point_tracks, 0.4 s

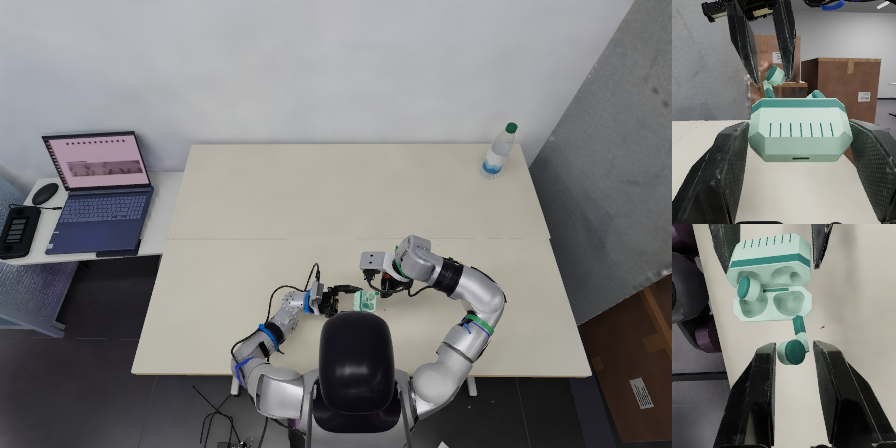R 115 162 922, -29 63 72, 15 -71 69, 18. L 56 192 947, 94 -10 -32, -9 85 -52, 53. Camera 1049, -2 -52 -85
0: (404.7, 263.4, 0.836)
1: (383.2, 298.0, 0.909)
2: (384.2, 284.7, 0.935)
10: (313.6, 303.5, 0.986)
11: (357.7, 316.3, 0.928)
12: (359.3, 287.8, 0.966)

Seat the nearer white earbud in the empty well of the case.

0: (399.3, 263.2, 0.838)
1: (378.7, 295.1, 0.916)
2: (379.4, 286.8, 0.933)
10: (313.6, 303.4, 0.986)
11: (357.9, 313.2, 0.932)
12: (359.2, 290.7, 0.963)
